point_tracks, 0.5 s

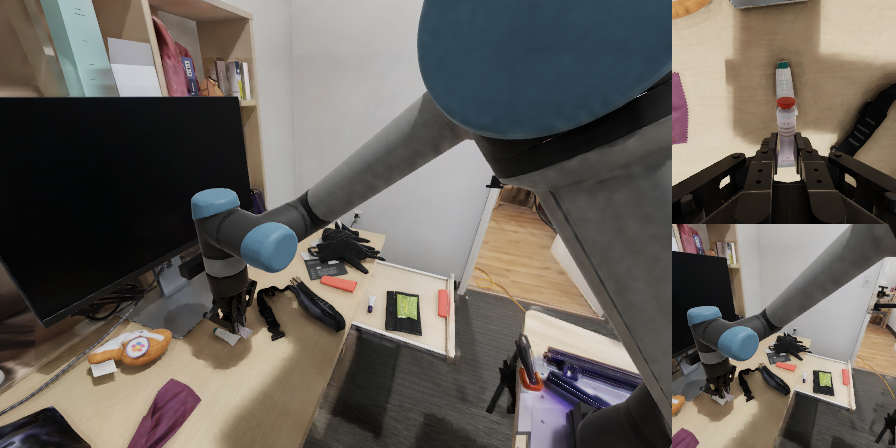R -219 218 588, -4 89 46, 43 -40 81, 14. Camera 542, 4 -89 -46
0: (229.0, 279.8, 0.534)
1: (231.0, 328.5, 0.575)
2: (242.3, 317.7, 0.602)

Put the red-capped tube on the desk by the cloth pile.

0: (210.5, 310.8, 0.425)
1: (216.1, 362.9, 0.475)
2: (228.0, 357.7, 0.485)
